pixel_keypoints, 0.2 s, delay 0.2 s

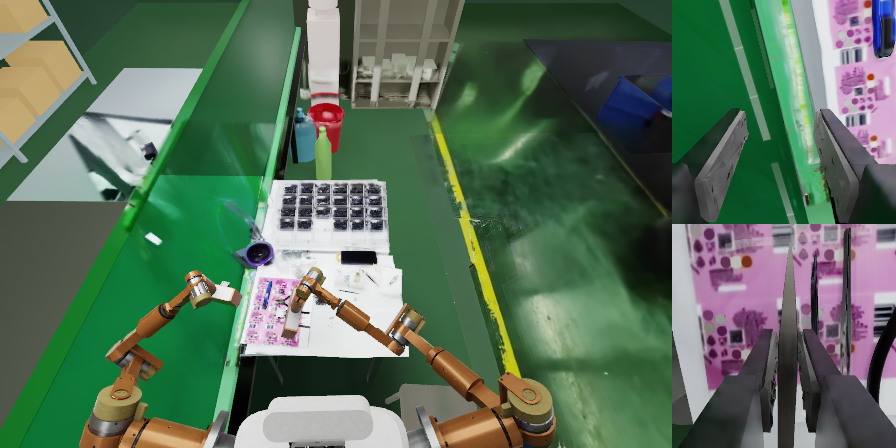R -178 372 1206, -27 58 77, 12 -77 62, 8. L -406 287 1192, 4 46 89, 97 19 -14, 30. Camera 1234, 1 -63 -78

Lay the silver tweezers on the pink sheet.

R453636529447656529448650523 L381602501400618500385613502
